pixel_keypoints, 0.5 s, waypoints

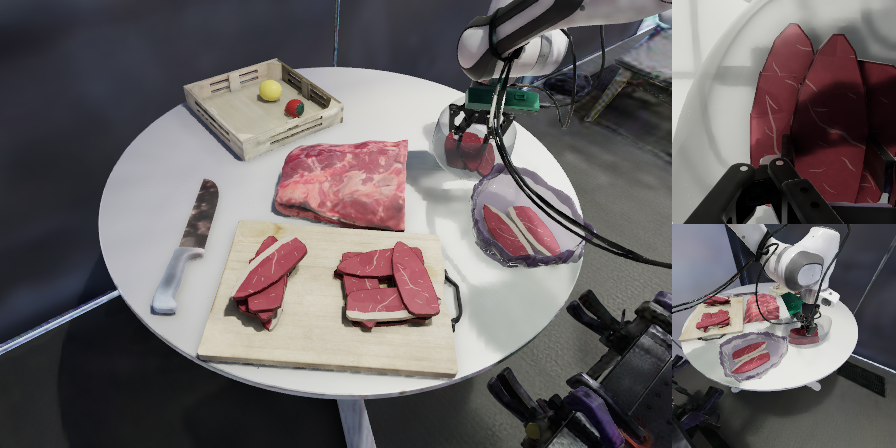R 310 -179 1008, -4 71 71, -99 -11 5, 56. Camera 606, 3 -70 -71

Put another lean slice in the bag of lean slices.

R651297479659373480615367482
